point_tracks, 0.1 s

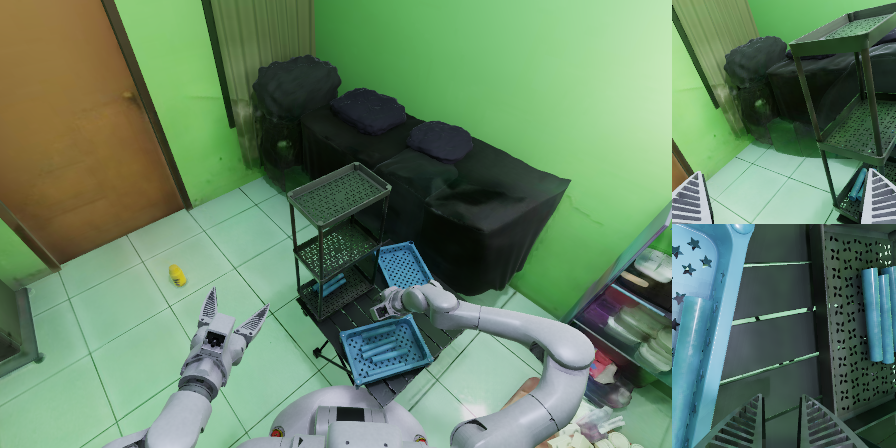R 148 303 1239, -29 31 91, -41 -90 17, 26. L -224 178 798, 5 -44 90, 94 32 10, 119. Camera 1187, 2 -70 -72
0: (390.9, 304.1, 1.130)
1: (379.3, 313.2, 1.235)
2: (373.9, 301.3, 1.243)
10: (222.1, 338.1, 0.690)
11: (268.7, 308.9, 0.805)
12: (211.1, 291.4, 0.790)

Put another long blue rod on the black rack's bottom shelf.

0: (392.9, 305.9, 1.123)
1: (382.0, 316.3, 1.226)
2: (376.3, 303.9, 1.236)
